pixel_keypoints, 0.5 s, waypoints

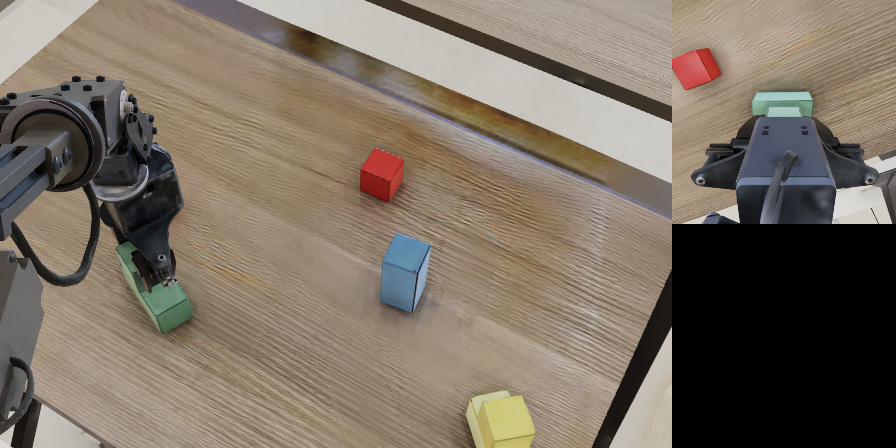R -143 25 621, 0 58 81, 57 67 -48, 29. Camera 585, 0 -58 -81

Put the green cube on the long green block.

R279418521304543512326591523
